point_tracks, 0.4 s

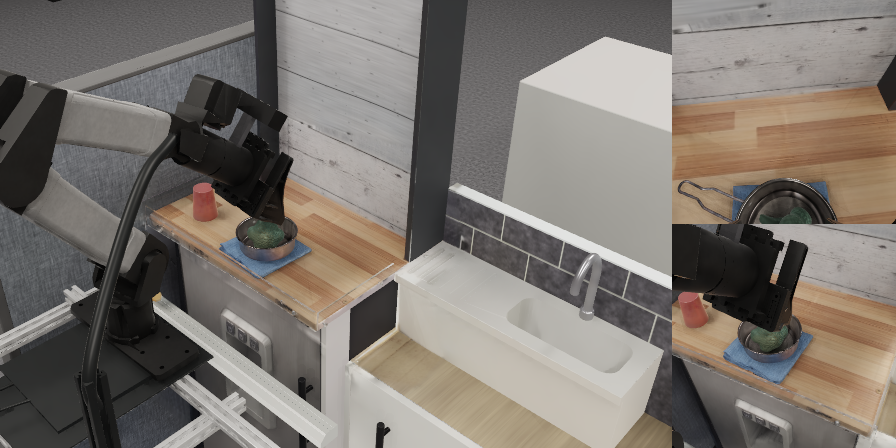R -108 -21 1211, 58 24 78, 66 43 -62, 64. Camera 730, 1 -83 -55
0: (208.5, 188.4, 1.117)
1: (247.8, 198.6, 1.237)
2: (281.4, 222.2, 1.185)

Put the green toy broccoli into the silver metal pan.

0: (197.1, 147.7, 1.071)
1: (236.4, 160.8, 1.194)
2: (275.6, 185.9, 1.137)
